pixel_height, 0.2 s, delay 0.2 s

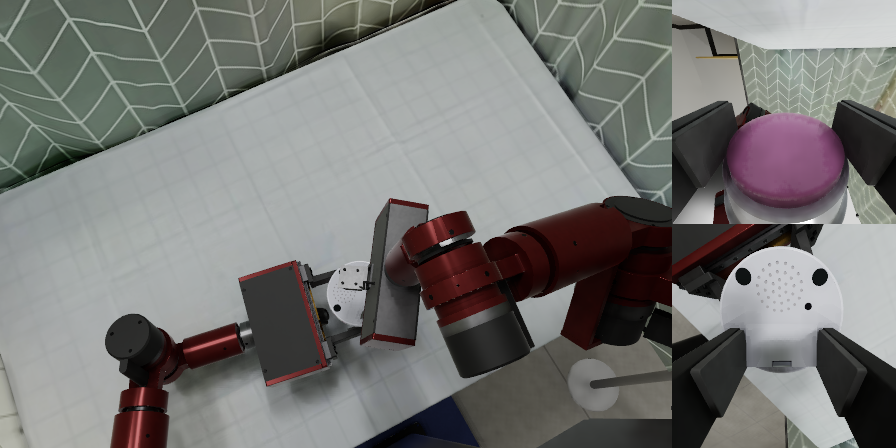R 51 705 149, -11 99 4, 14 -2 99, 49. L 28 763 151, 95 -7 30, -30 0 95, 70. Camera 858, 0 95 32, 100 0 0

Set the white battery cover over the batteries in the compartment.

R376293153500501500511 L357300096500500500460
